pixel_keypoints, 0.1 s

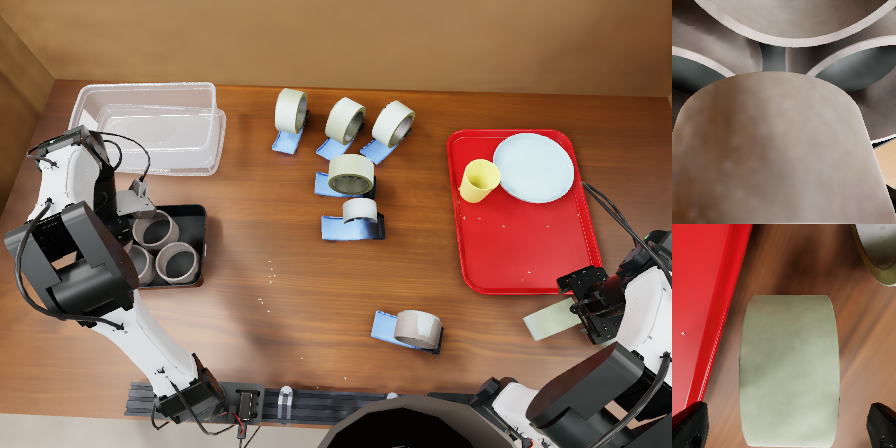R 435 156 789, 3 36 93, 35 87 -35, 71. L -465 29 866, -32 60 73, 65 70 -29, 80. Camera 908, 0 -39 -92

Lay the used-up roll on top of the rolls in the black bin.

R765613524714599520744672517 L268469517280542521266511509
